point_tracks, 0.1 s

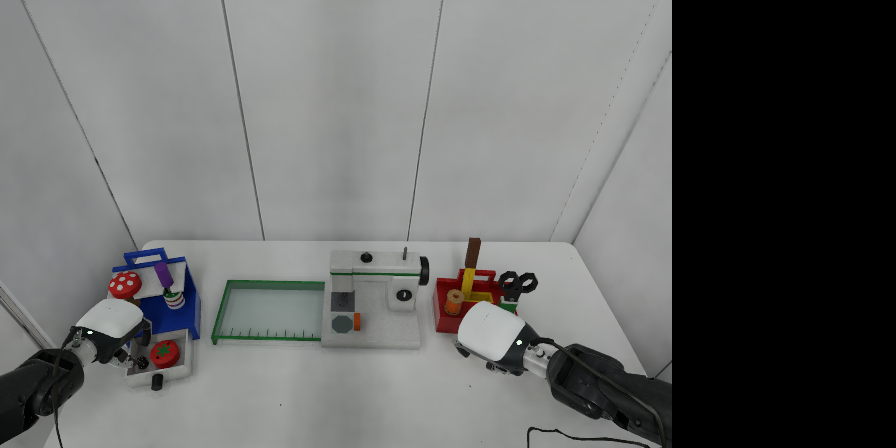R 264 251 774, 1 74 67, -80 -39 45, 32, tips -60 126 174, -54 180 166, -41 122 106, -59 127 97, -85 124 93. L -400 260 845, -4 69 72, 26 -69 67, 30, tips -6 127 186, -6 178 180, 5 124 115, 24 130 113, 45 130 116. Camera 828, -1 -74 -67
0: (494.1, 321.5, 0.693)
1: (491.8, 366.7, 0.763)
2: (465.3, 351.7, 0.786)
3: (-0.060, 0.126, 0.174)
4: (-0.054, 0.180, 0.166)
5: (-0.041, 0.122, 0.106)
6: (-0.059, 0.127, 0.097)
7: (-0.085, 0.124, 0.093)
10: (118.8, 321.3, 0.758)
11: (145.9, 341.1, 0.862)
12: (131.5, 363.5, 0.828)
13: (-0.006, 0.127, 0.186)
14: (-0.006, 0.178, 0.180)
15: (0.005, 0.124, 0.115)
16: (0.024, 0.130, 0.113)
17: (0.045, 0.130, 0.116)

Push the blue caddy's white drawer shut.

0: (494.2, 321.5, 0.693)
1: (492.9, 367.4, 0.762)
2: (464.2, 351.2, 0.786)
6: (-0.058, 0.127, 0.097)
10: (118.7, 329.0, 0.740)
11: (148.3, 342.0, 0.852)
12: (126.2, 370.4, 0.812)
13: (-0.005, 0.124, 0.186)
14: (-0.006, 0.180, 0.181)
